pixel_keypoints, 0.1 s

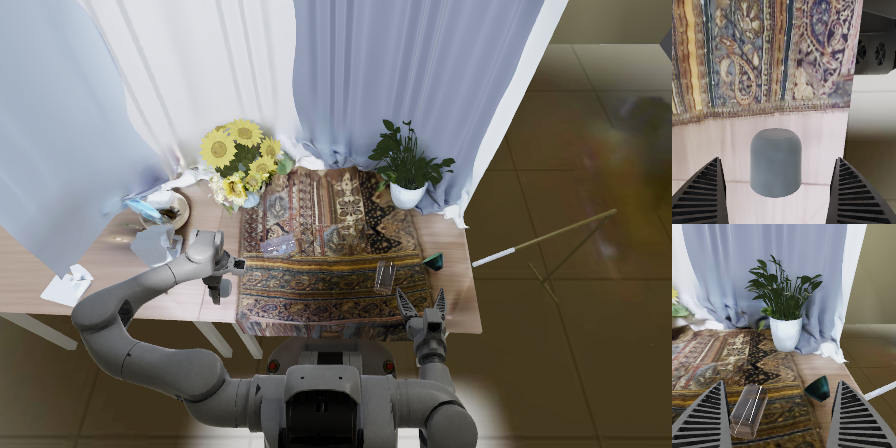R 250 201 1215, 4 -59 80, 100 2 -3, 119. L -396 209 1398, -15 48 87, -4 87 -49, 119. Camera 1365, 0 -54 -84

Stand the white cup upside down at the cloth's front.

L382571509382621507390561510
